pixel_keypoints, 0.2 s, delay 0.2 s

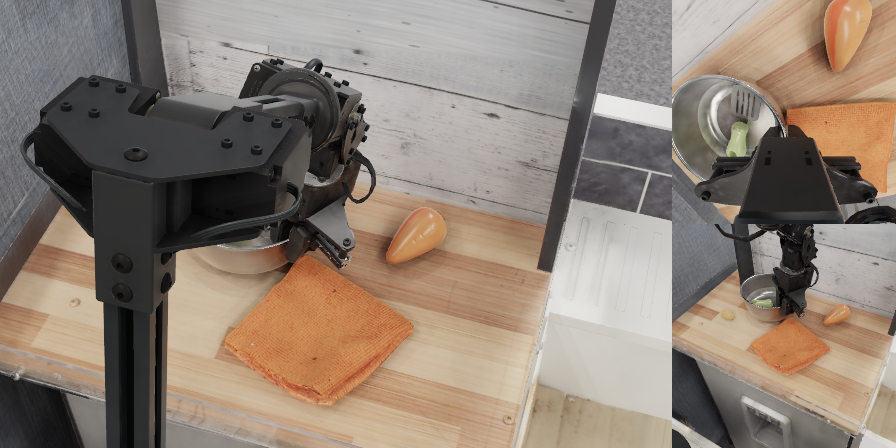R -32 11 836, -16 55 82, 65 68 -33, 7. Camera 684, 0 -65 -76

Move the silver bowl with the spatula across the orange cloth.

R480347486451479489468506491
